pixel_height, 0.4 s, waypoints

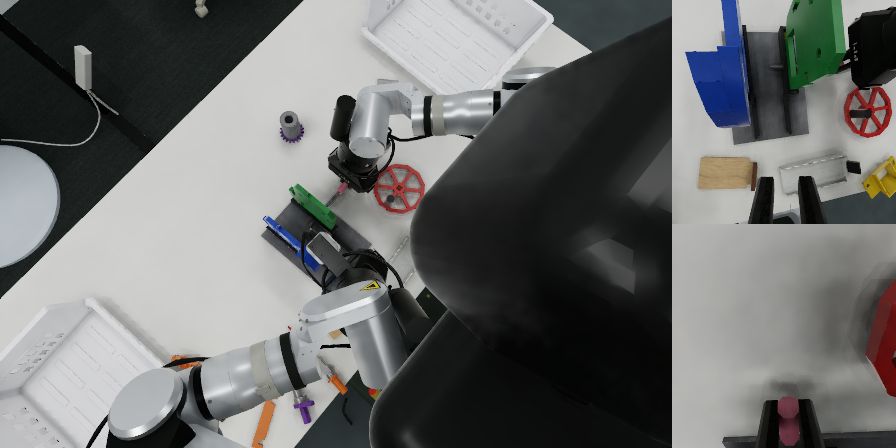R 27 907 281, -13 98 -16, 76 0 -65, 16. L 25 731 54, -10 92 38, 70 -21 68, 19. Camera 932, 0 98 19, 100 0 0

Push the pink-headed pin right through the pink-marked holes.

R345184025499501500484 L350271201500500500499
